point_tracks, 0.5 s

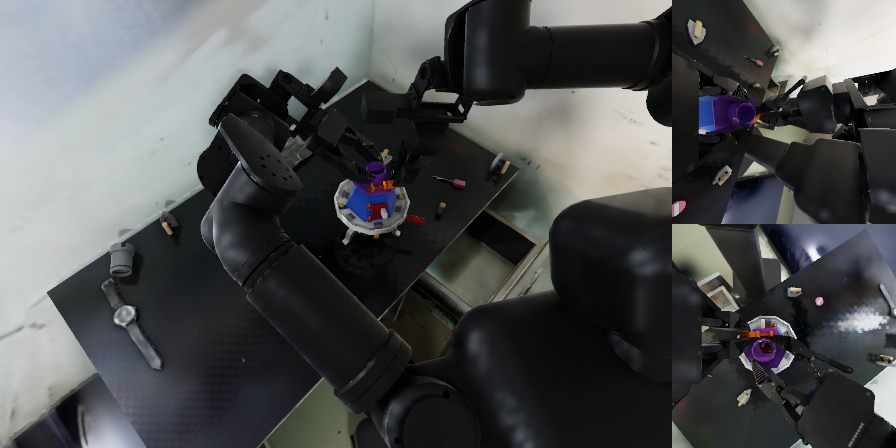R 127 -90 744, -21 59 78, -20 -80 56, 10. L 75 -110 754, 78 57 24, -40 76 -51, 41. Camera 767, 1 -56 -83
0: (421.8, 132.5, 0.651)
1: (400.9, 184.9, 0.735)
2: (396.6, 173.8, 0.753)
10: (326.4, 133.0, 0.725)
11: (367.4, 180.5, 0.739)
12: (377.8, 160.2, 0.770)

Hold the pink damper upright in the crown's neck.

0: (426.6, 123.7, 0.635)
1: (405.0, 180.0, 0.717)
2: (398.9, 164.8, 0.740)
10: (317.5, 127.0, 0.719)
11: (357.4, 177.7, 0.729)
12: (371.1, 152.4, 0.767)
